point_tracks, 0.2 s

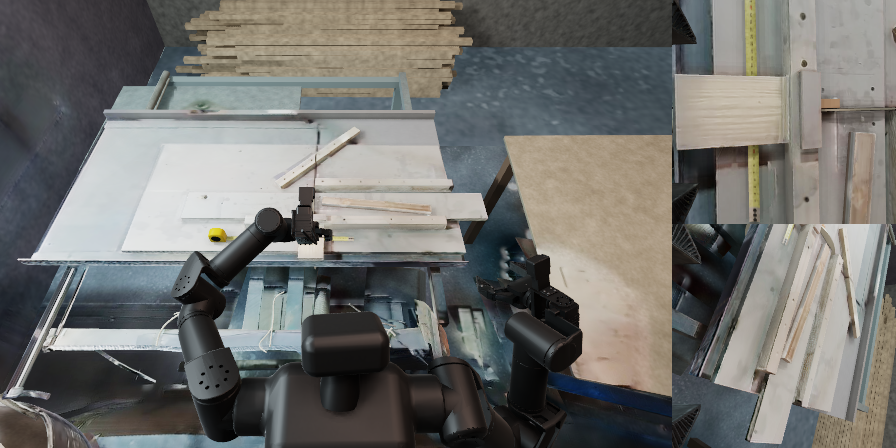R 441 127 1040, -30 -32 90, 92 -33 19, 108. L -89 50 1240, 0 21 98, 100 1 0, 108. Camera 1191, 0 -56 -83
0: (523.5, 289.0, 0.933)
1: (472.2, 276.9, 1.028)
2: (510.1, 260.8, 1.053)
10: (306.9, 231.8, 1.123)
11: (328.7, 238.8, 1.240)
12: (290.9, 238.5, 1.240)

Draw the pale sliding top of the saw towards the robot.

10: (307.1, 232.5, 1.131)
11: (328.7, 239.4, 1.248)
12: (291.2, 239.1, 1.248)
